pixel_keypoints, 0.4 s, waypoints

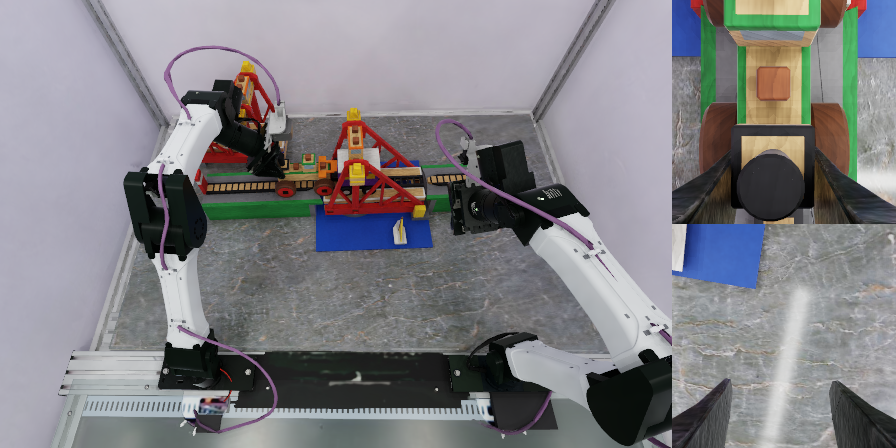R 263 -7 760, -7 -9 99, 99 -16 6, 47. L -129 -134 894, 78 29 55, 2 87 -49, 31. Camera 850, -3 -49 -87

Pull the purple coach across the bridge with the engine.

R656503500611499500645491500 L398388499443428504444409497
